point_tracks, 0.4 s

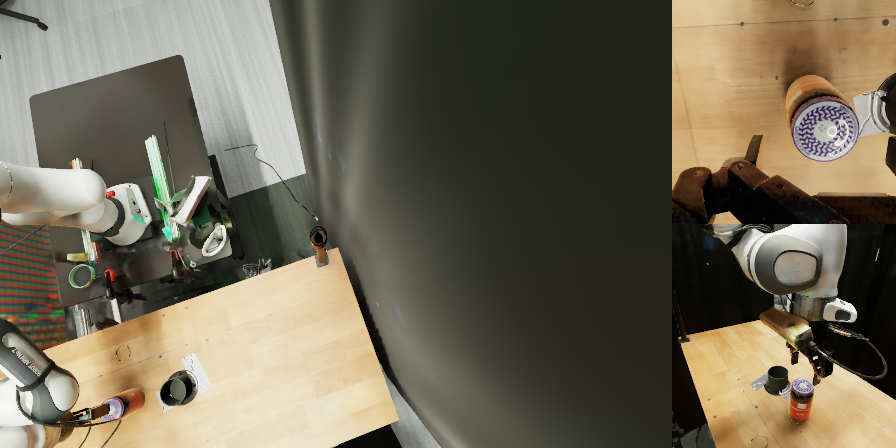R -667 512 969, 1 24 97, 96 -27 6, 87. Camera 1258, 0 -24 -97
0: (57.1, 425.9, 0.852)
1: (71.1, 418.4, 0.965)
2: (110.6, 406.3, 0.972)

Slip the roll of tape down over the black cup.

0: (56.3, 424.6, 0.849)
1: (70.0, 417.0, 0.962)
2: (109.9, 405.1, 0.969)
